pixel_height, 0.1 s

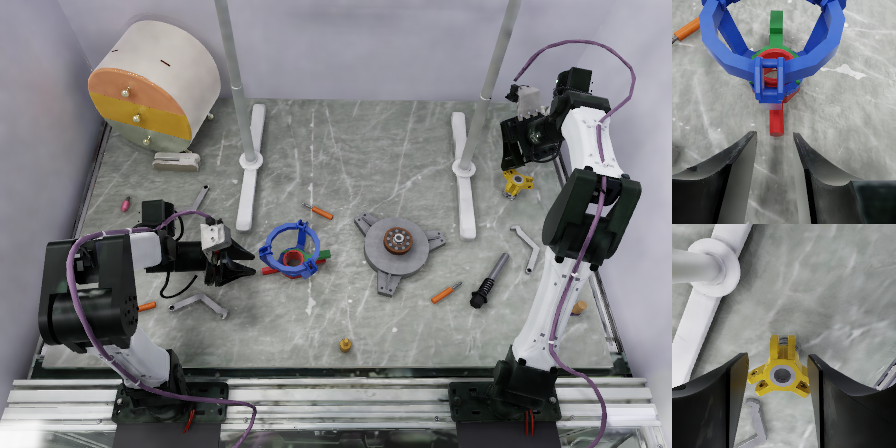R 431 858 680, -25 87 43, 90 5 43, 49. L -144 896 434, 94 28 20, 20 0 -98, 31. Camera 954, 3 86 51, 100 -4 0

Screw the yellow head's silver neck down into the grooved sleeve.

R513157095502500497501 L249262058500500500501
